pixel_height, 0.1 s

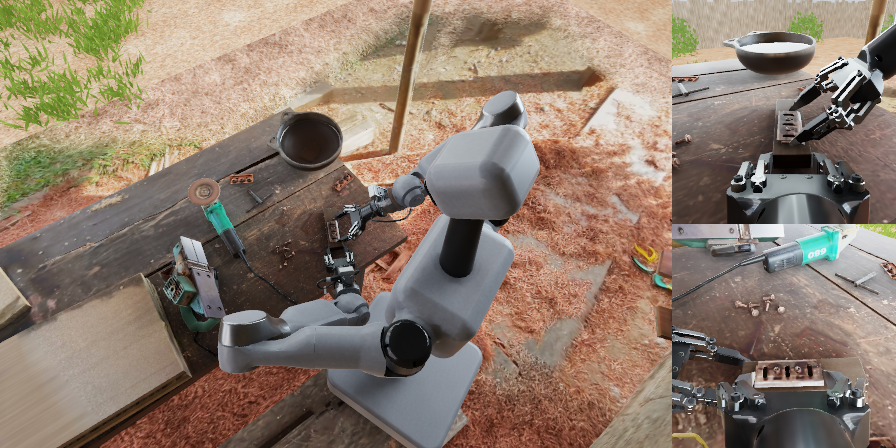R 3 1199 688, -75 65 -11, -15 0 99, 83. L 7 1216 637, -14 40 90, 99 0 15, 46. Camera 1228, 0 86 51, 100 -1 0

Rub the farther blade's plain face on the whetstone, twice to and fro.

R336233030499499500493 L336246013500500500454
